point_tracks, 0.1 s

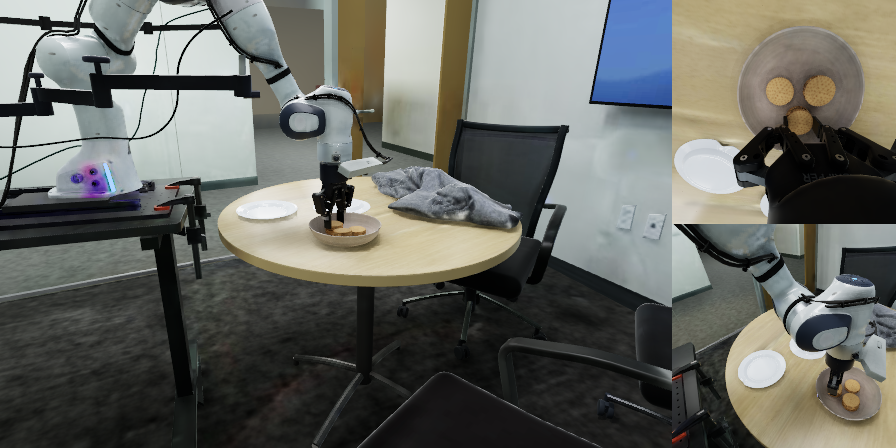R -4 -5 1135, 0 94 34, -67 25 -70, 46. Camera 415, 0 -94 -34
0: (334.3, 178.5, 1.094)
1: (342.5, 219.3, 1.158)
2: (325.9, 225.4, 1.111)

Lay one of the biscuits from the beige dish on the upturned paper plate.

0: (333.5, 175.7, 1.091)
1: (336.9, 218.6, 1.140)
2: (330.4, 220.9, 1.122)
